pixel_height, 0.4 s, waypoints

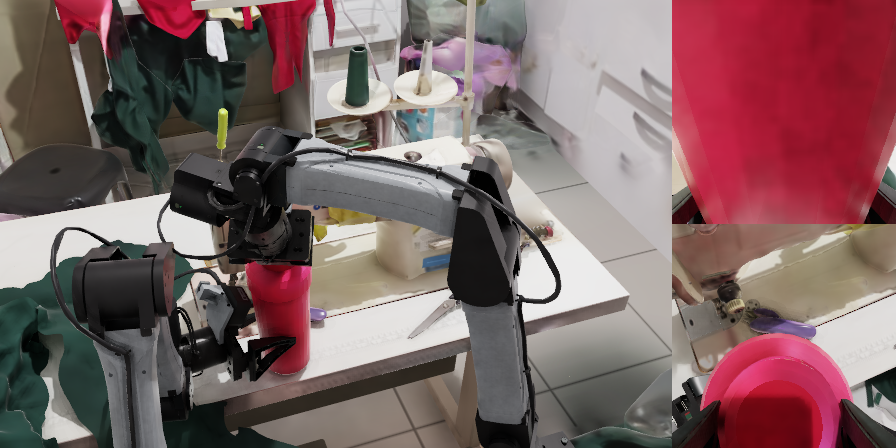R -78 660 764, 5 81 58, 100 -1 -6, 59. L -88 805 764, 88 5 47, 47 2 -88, 74. Camera 888, 0 63 78, 100 0 0

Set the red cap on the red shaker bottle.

R277249229499503500531 L276324083500500500459
